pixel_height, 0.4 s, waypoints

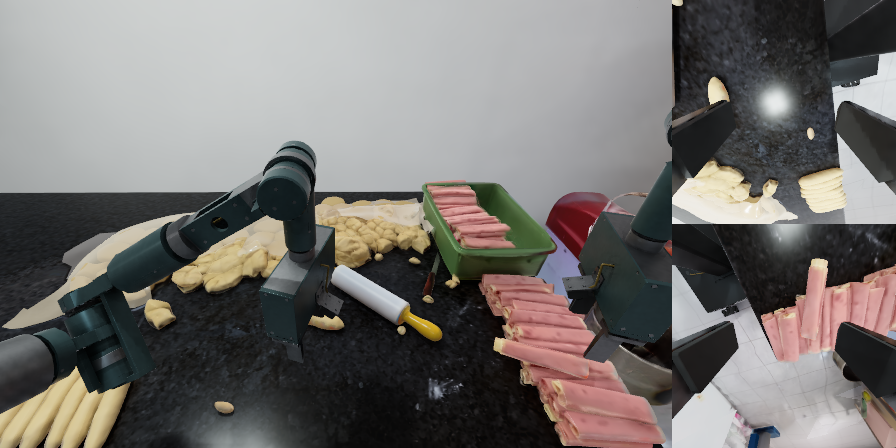R 370 389 307, 1 100 0, 34 0 94, 80. L -47 421 329, -1 100 0, -31 0 -95, 80. Base. Camera 601, 0 55 83, 100 0 0

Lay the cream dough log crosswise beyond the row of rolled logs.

R588328212 L307330180500500500500 B520500500
